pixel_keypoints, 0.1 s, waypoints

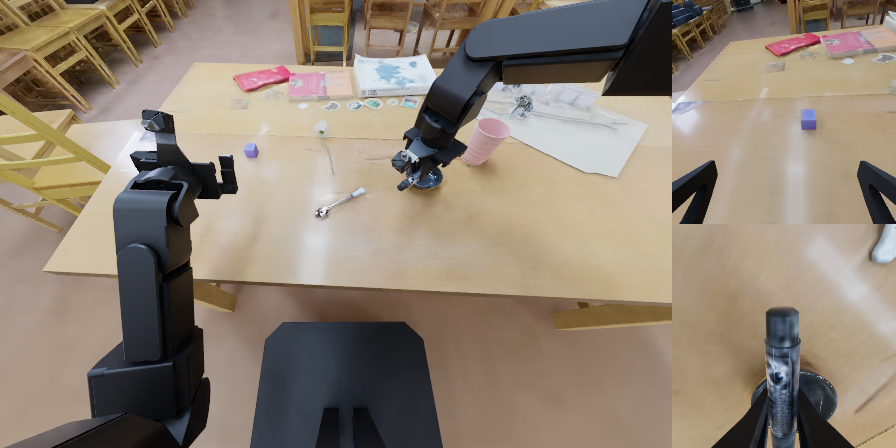R 187 -113 478, 1 49 87, -61 -68 40, 19. L -258 -127 413, -10 -65 75, 99 2 15, 99. Base. Camera 437, -1 -50 -87

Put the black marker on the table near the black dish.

R631382430607456451596445441 L339450500400405501334400503
